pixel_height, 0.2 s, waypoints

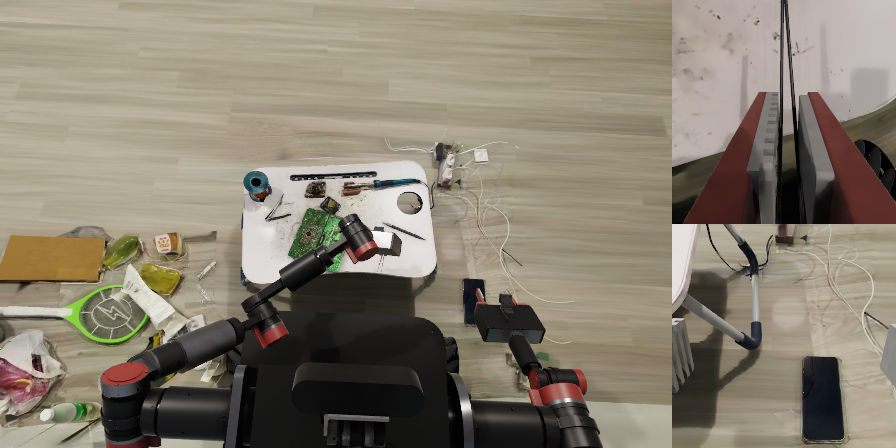R 439 1130 248, 1 64 77, 100 2 -3, 70. L 150 1161 378, 37 93 7, 91 -35 -22, 7. Camera 1248, 1 93 37, 100 -1 0

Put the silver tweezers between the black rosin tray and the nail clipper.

R493295118 L383252087498496499495
